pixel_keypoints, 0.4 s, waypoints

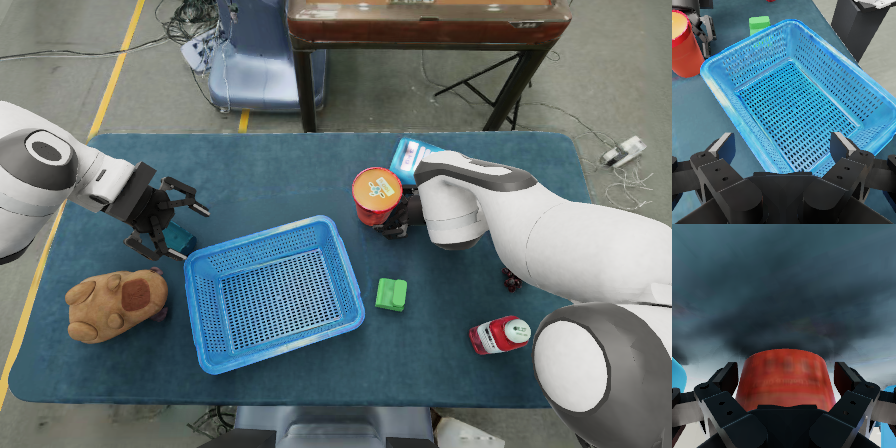R 120 -29 921, -64 3 77, -39 85 -35, 85. L -269 21 682, 62 49 61, -33 87 -36, 85. Camera 859, -2 -39 -92

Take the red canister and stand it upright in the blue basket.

R583478501553457501538508501 L299467500
